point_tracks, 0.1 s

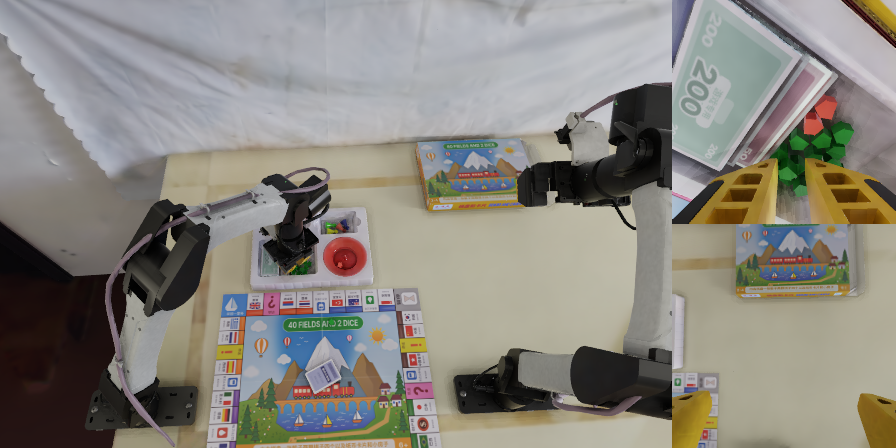R 367 -56 681, -3 5 100, 100 -3 3, 94. L -96 89 934, -2 58 82, 78 -50 37, 16. Camera 874, 0 -51 -86
0: (606.1, 178.6, 0.562)
1: (523.0, 191.3, 0.680)
2: (590.5, 189.6, 0.683)
10: (289.9, 233.7, 0.836)
11: (300.2, 259.0, 0.941)
12: (287.4, 267.4, 0.927)

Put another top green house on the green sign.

0: (606.2, 178.6, 0.562)
1: (523.0, 191.2, 0.680)
2: (590.5, 189.5, 0.683)
10: (289.5, 234.6, 0.837)
11: (298.2, 261.0, 0.940)
12: (288.1, 267.5, 0.929)
